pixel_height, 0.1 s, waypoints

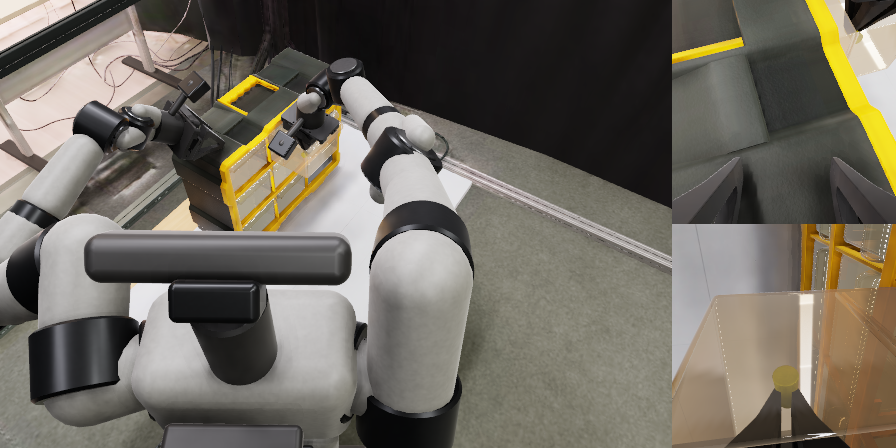R -55 755 801, -8 99 12, -81 -13 56, 5. L -236 678 749, 59 65 49, 63 2 -78, 46. Camera 1004, 0 78 62, 100 0 0

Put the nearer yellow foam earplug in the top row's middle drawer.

R308147251501499501501 L212145310496499501501
